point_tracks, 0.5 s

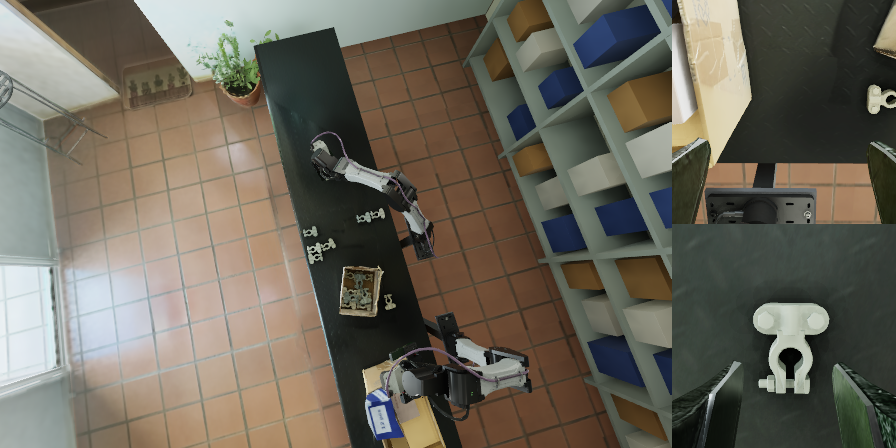R -47 -247 1339, -33 -32 89, 82 -56 10, 49. L 214 452 936, -50 29 82, -24 -95 19, 87. Camera 1331, 0 -18 -98
0: (334.1, 174.5, 1.232)
1: (319.5, 174.2, 1.336)
2: (331.8, 166.0, 1.343)
10: (431.4, 369.4, 0.838)
11: (398.0, 347.7, 0.946)
12: (407.5, 382.6, 0.926)

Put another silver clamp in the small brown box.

0: (334.6, 177.6, 1.267)
1: (320.5, 177.5, 1.371)
2: (332.7, 169.3, 1.378)
10: (431.4, 369.4, 0.838)
11: (398.0, 347.8, 0.946)
12: (407.5, 382.6, 0.926)
